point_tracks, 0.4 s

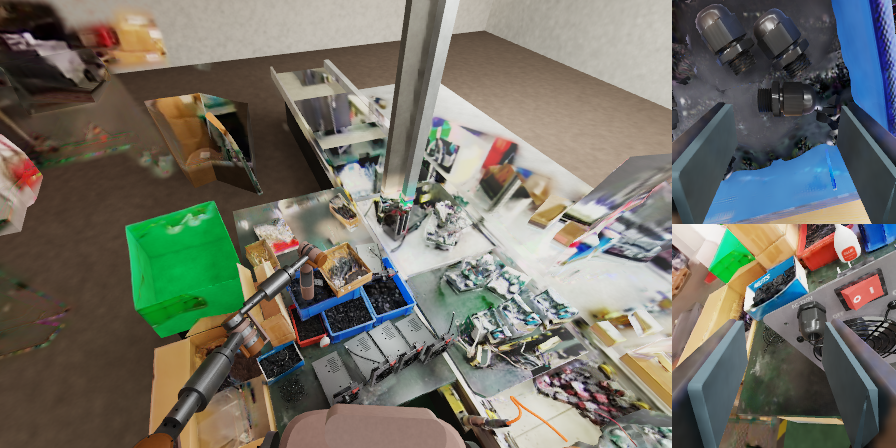R 66 577 997, -66 -16 74, 72 13 68, 35. L -110 287 1312, 0 70 72, 8 71 -70, 48. Camera 1315, 0 -70 -71
0: (387.1, 434.2, 0.909)
1: (351.2, 411.7, 0.979)
2: (363.2, 407.2, 1.016)
10: (307.2, 277.2, 1.226)
11: (309.3, 301.5, 1.289)
12: (308.9, 287.2, 1.336)

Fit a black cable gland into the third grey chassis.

0: (387.1, 434.3, 0.909)
1: (351.2, 411.7, 0.979)
2: (363.1, 407.2, 1.016)
10: (307.8, 280.5, 1.244)
11: (310.3, 304.4, 1.306)
12: (309.2, 290.3, 1.353)
